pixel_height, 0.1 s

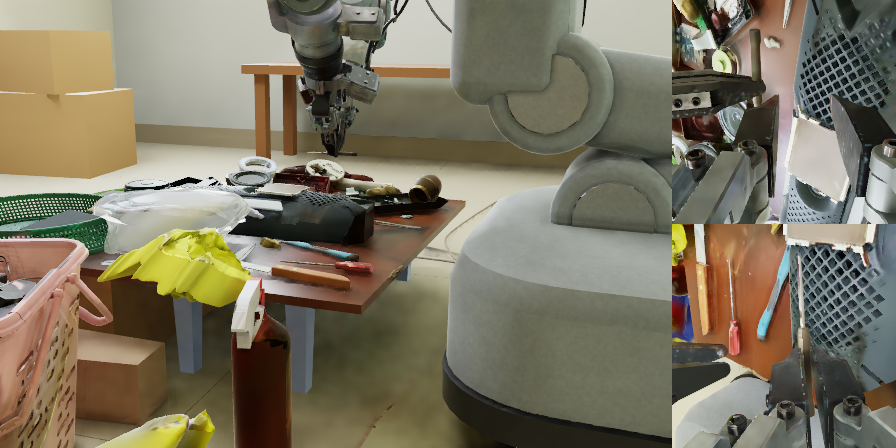R 0 181 1223, -12 78 -61, 16 62 77, 6. L -4 162 1166, 11 81 58, -15 59 -79, 26. Camera 318, 0 24 97, 100 0 0

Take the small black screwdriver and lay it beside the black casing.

R341148140507502499494 L324142162491500502514
